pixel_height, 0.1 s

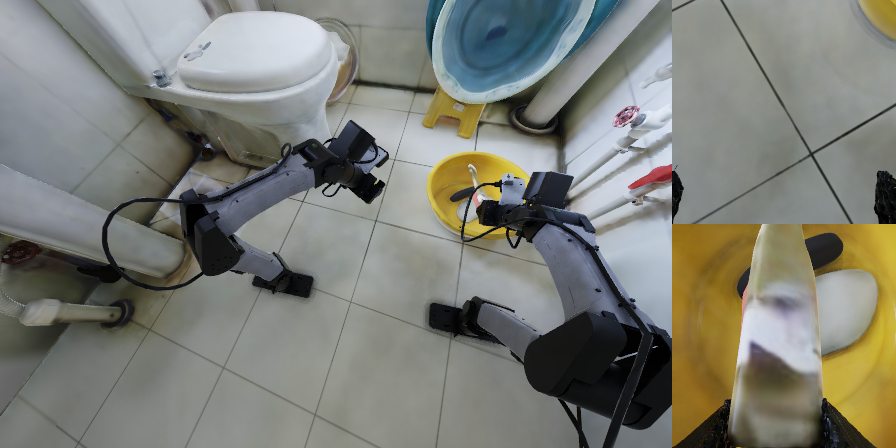R 380 606 311, 3 82 57, 99 5 -13, 39. L 37 532 385, 43 83 36, 64 0 -77, 93. Camera 734, -9 90 43, 99 10 0

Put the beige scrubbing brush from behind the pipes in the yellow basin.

R483218106476516497481 L367183202500500500501
